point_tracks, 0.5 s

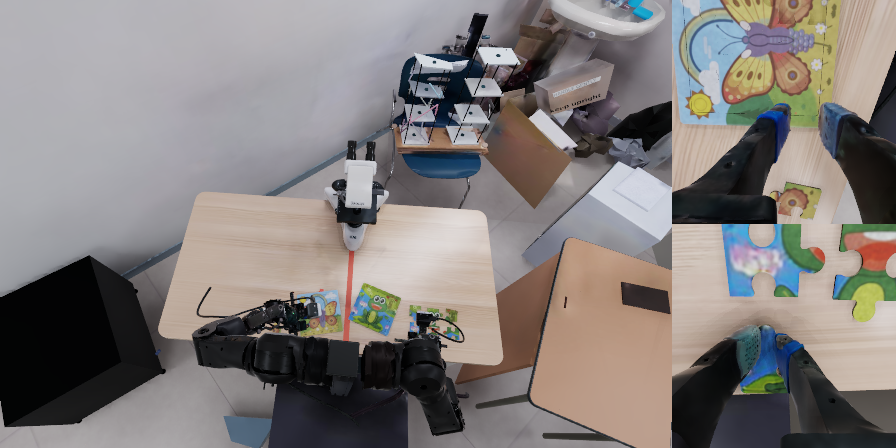R 275 404 1261, 1 27 96, 99 11 -5, 12. L -99 326 1232, 41 36 84, 16 87 -46, 19. Camera 1319, 1 -46 -89
0: (423.6, 343.2, 1.145)
1: (411.4, 341.2, 1.261)
2: (420.7, 342.4, 1.260)
10: (288.1, 315.9, 1.131)
11: (307.2, 327.2, 1.223)
12: (305.8, 315.7, 1.240)

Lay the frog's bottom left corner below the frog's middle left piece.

0: (423.4, 342.5, 1.145)
1: (412.3, 340.1, 1.262)
2: (419.8, 341.0, 1.261)
10: (288.1, 316.0, 1.131)
11: (307.3, 327.4, 1.222)
12: (305.8, 315.5, 1.241)
